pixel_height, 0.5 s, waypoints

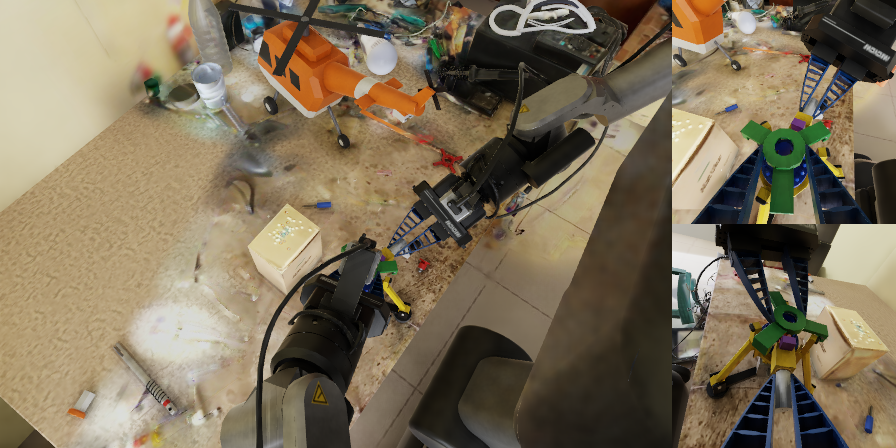R 101 616 294, -76 46 -46, -63 -31 71, 14. L 41 591 237, 32 52 79, 92 1 -38, 40. Camera 733, 0 88 48, 100 0 0

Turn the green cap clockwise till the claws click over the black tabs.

R397247118500500500486 L361274140500517499460
